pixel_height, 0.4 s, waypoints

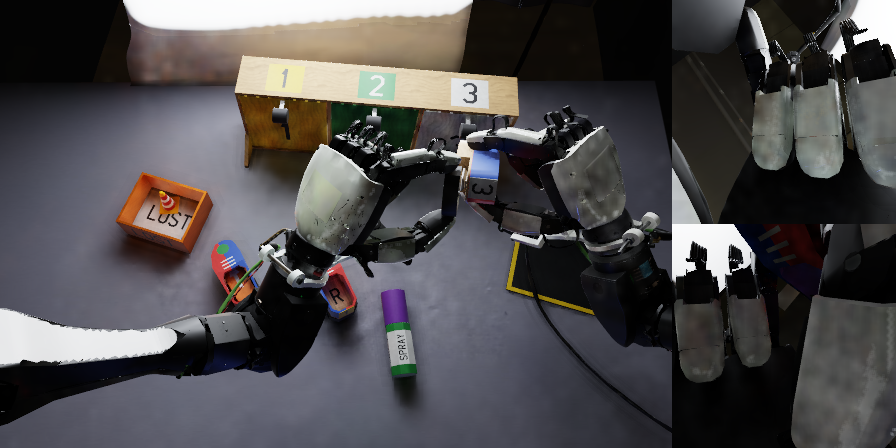R 157 517 298, -99 7 8, 1 77 -63, 42, tips 40 105 69, 43 38 74, 22 73 5, 37 71 -9, 48 71 -25. L 109 474 246, 98 -14 -15, -1 -78 63, 42, tips 44 -105 71, 44 -37 75, 22 -72 11, 34 -72 -3, 47 -70 -18. Camera 726, 0 92 40, 100 0 0

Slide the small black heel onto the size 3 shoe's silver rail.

R476167209500500500482 L450189250500501500481t500500500i500500500
